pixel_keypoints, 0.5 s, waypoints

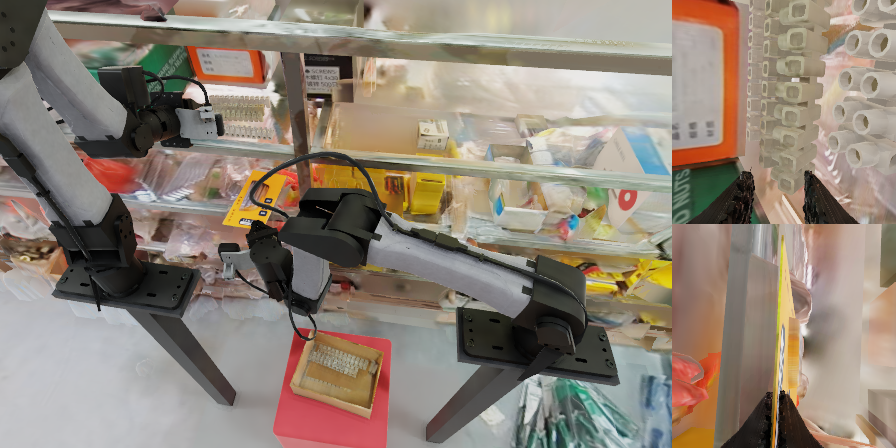R -180 3 864, -39 -64 65, -3 -70 -71, 5. L -287 -230 784, 28 -42 86, 2 90 43, 27. Camera 1243, 0 -62 -78

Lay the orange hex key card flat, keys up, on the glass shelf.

R432562443421512455419503461 L310375438357373444354341448
